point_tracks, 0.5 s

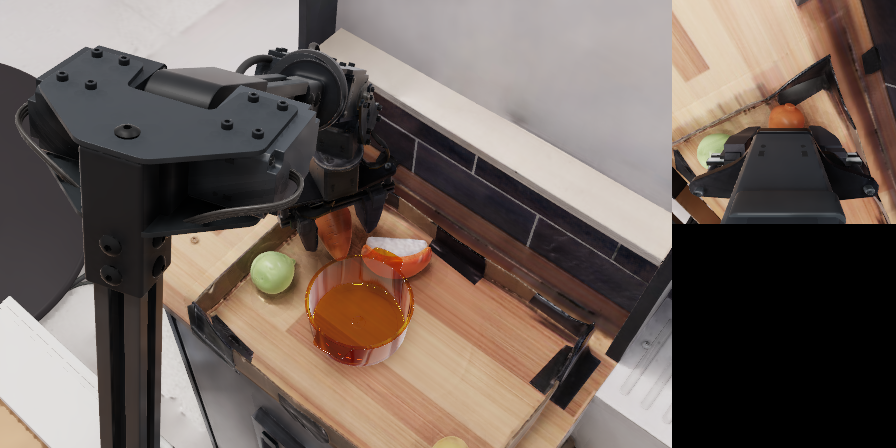R 0 0 717, -1 58 82, 92 -31 23, 44. Camera 619, 0 -57 -82
0: (338.0, 128.9, 0.619)
1: (300.8, 236.1, 0.709)
2: (371.6, 212.6, 0.724)

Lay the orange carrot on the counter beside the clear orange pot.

0: (339.4, 76.7, 0.577)
1: (300.5, 195.0, 0.670)
2: (376.9, 169.6, 0.684)
